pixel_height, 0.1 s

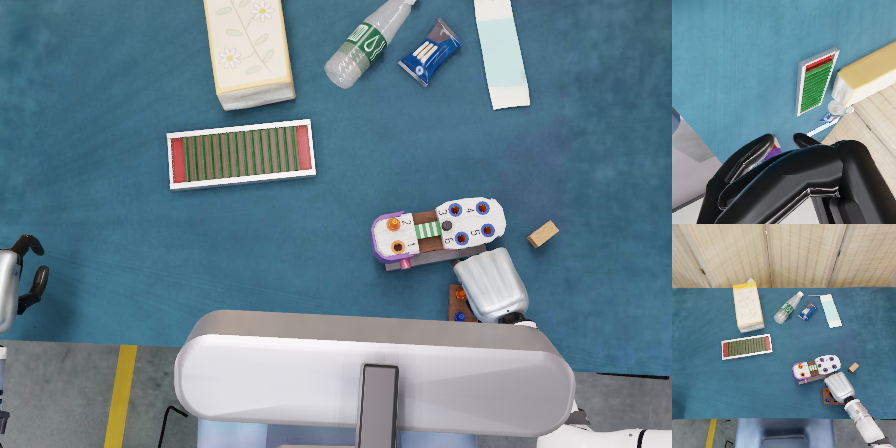R 207 1054 92, -36 92 -13, -34 0 94, 23, tips -22 103 112, -42 122 137, -43 79 92, -54 79 74, -68 84 61. L -414 931 125, 62 67 40, -6 -47 88, 15, tips 28 98 114, 53 114 133, 49 78 87, 63 78 74, 72 83 55. Camera 1117, 0 98 19, 100 0 0

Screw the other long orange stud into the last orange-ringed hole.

R466291057500501498506t500500500i500500500 L043261187500500500503i500499500r500500500
